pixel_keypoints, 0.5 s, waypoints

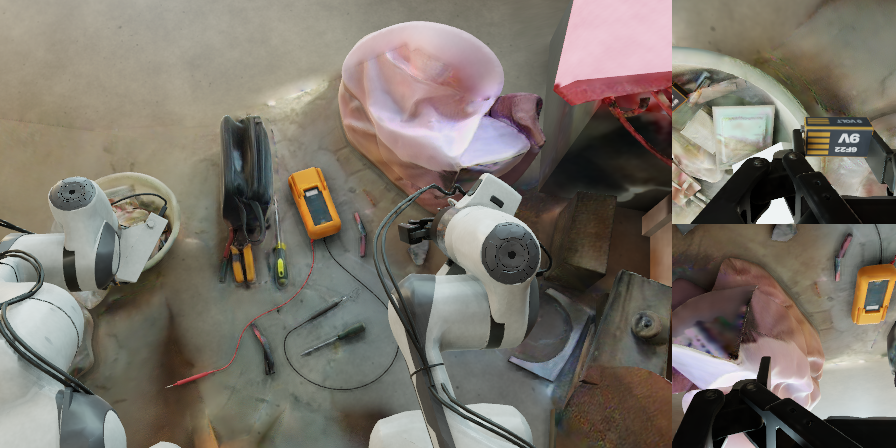R 173 -6 1002, -8 -12 99, -98 18 -6, 87. L -462 99 1218, -13 43 89, -32 83 -45, 48. Camera 1315, 0 -40 -92

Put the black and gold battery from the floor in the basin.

L270492542280537548293505537
